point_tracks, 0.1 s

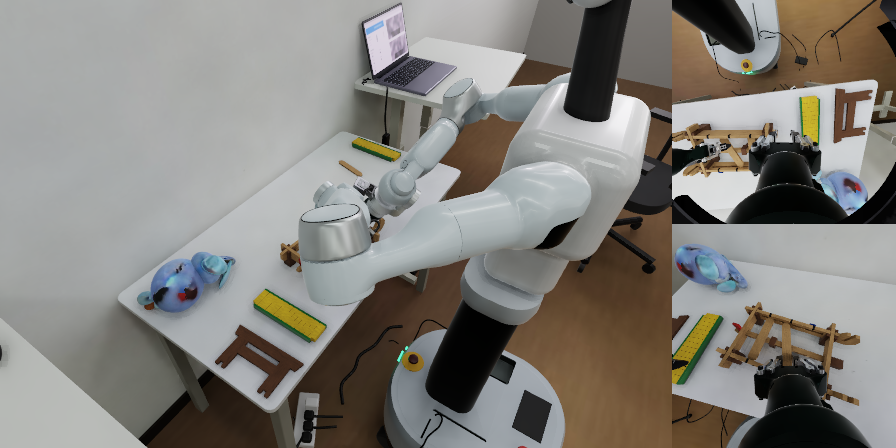R 21 53 1282, -46 52 72, 36 -63 69, 23. L -40 144 1100, -18 61 77, -66 50 -56, 31. Camera 962, 0 -74 -67
0: (362.2, 220.6, 1.196)
1: (340.2, 245.4, 1.268)
2: (345.0, 236.3, 1.297)
10: (328.7, 252.5, 1.008)
11: (314.5, 283.2, 1.086)
12: (327.4, 272.3, 1.115)

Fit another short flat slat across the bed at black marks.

0: (361.5, 222.3, 1.192)
1: (341.0, 244.1, 1.273)
2: (343.5, 239.9, 1.287)
10: (328.7, 252.6, 1.008)
11: (314.4, 283.3, 1.086)
12: (327.5, 272.3, 1.115)
